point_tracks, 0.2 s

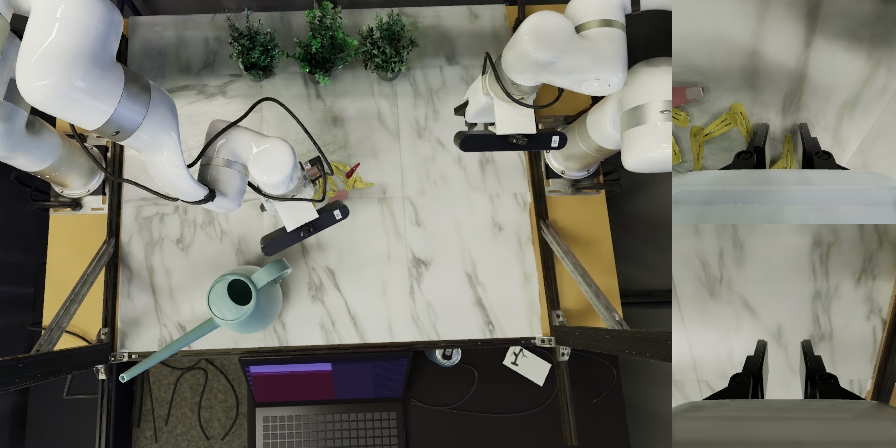R 281 -199 890, 0 17 98, 100 -3 0, 25. L -96 -47 978, 0 17 98, -89 45 -8, 23. Camera 967, 0 -17 -98
0: (500.9, 95.0, 0.772)
1: (467.6, 123.1, 0.890)
2: (490.5, 122.4, 0.890)
10: (285.0, 188.1, 0.860)
11: (282.3, 206.7, 0.976)
12: (300.4, 197.8, 0.980)

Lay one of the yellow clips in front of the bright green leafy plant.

0: (500.9, 95.1, 0.772)
1: (467.8, 123.1, 0.890)
2: (490.3, 122.4, 0.890)
10: (285.1, 188.2, 0.860)
11: (282.5, 206.5, 0.976)
12: (300.0, 197.9, 0.980)
